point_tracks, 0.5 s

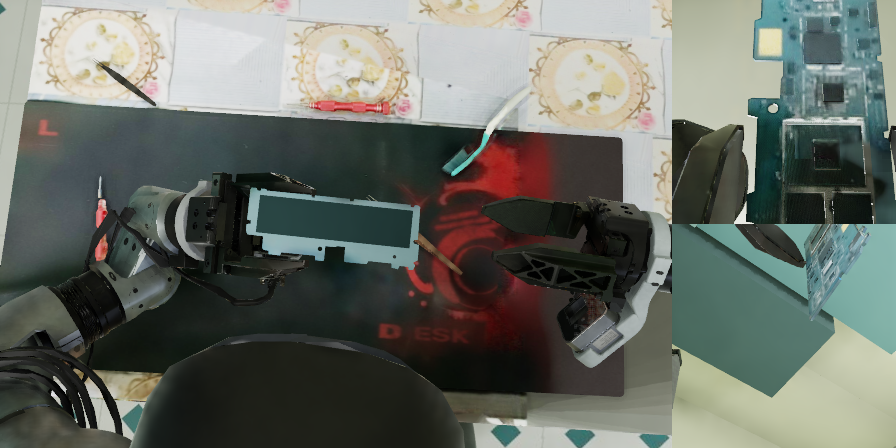R 121 6 482, -99 -16 4, -10 40 -91, 73. L -27 2 481, 76 2 -65, 9 -99 7, 45. Camera 750, 0 -17 -99
0: (669.5, 258.3, 0.477)
1: (495.3, 207.7, 0.524)
2: (511.3, 260.2, 0.440)
10: (195.5, 222.8, 0.559)
11: (303.2, 181.3, 0.483)
12: (295.0, 271.3, 0.479)

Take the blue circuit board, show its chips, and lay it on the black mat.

0: (646.3, 254.3, 0.478)
1: (474.0, 204.8, 0.524)
2: (487.6, 257.2, 0.440)
10: (185.9, 259.5, 0.550)
11: (302.1, 188.1, 0.501)
12: (290.8, 256.0, 0.468)
